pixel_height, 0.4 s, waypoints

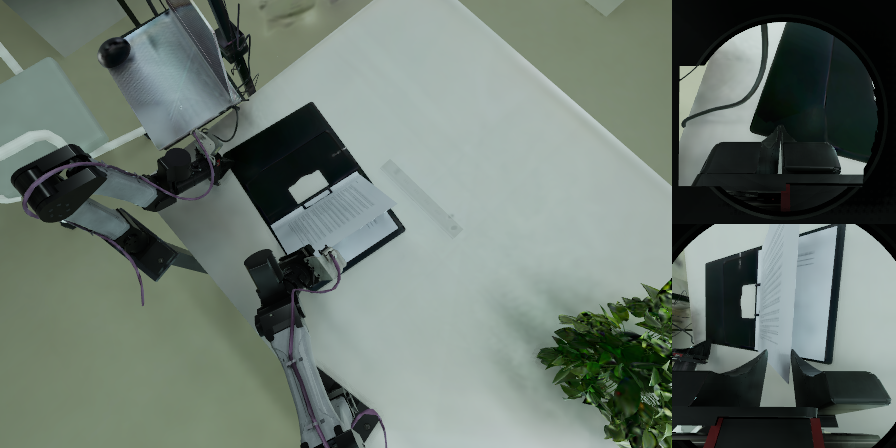R -71 864 118, 40 65 65, 56 39 -73, 35. L -309 993 412, 63 44 65, 74 -7 -67, 0. Camera 1015, 0 98 22, 100 0 0

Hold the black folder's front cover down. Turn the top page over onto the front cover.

R293239181488471479495 L230165012497500503500
